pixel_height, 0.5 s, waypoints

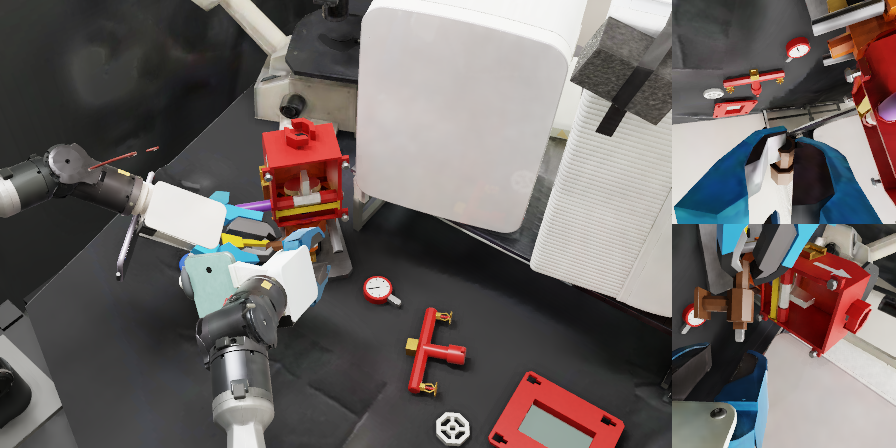R -27 869 652, 18 57 81, -26 -76 59, 32. L -91 928 704, 86 51 0, 14 -24 96, 11. Camera 1119, 0 78 63, 100 0 0

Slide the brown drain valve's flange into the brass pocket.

R319243229504503499501 L273248191500500500489
